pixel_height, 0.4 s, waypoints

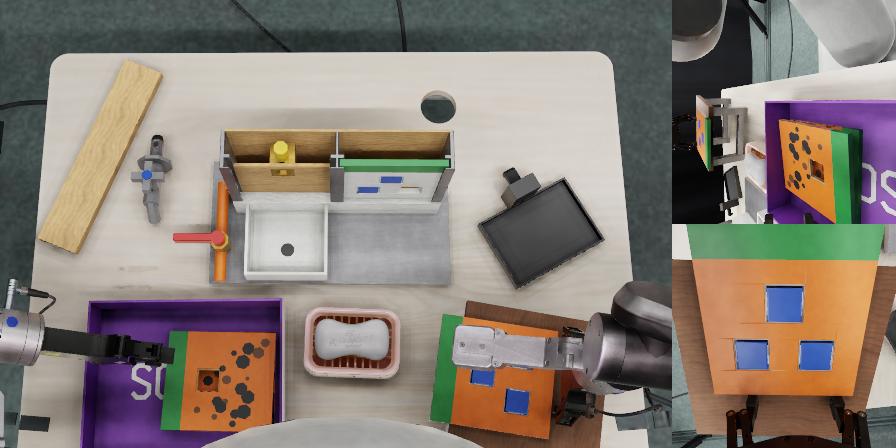R 262 973 68, 0 100 0, 15 0 99, 68. L -210 982 92, 83 55 -8, -55 84 -1, 29. Camera 1092, 0 97 25, 100 0 0

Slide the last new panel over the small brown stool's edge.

R565376119501499500501 L203345141500505481501
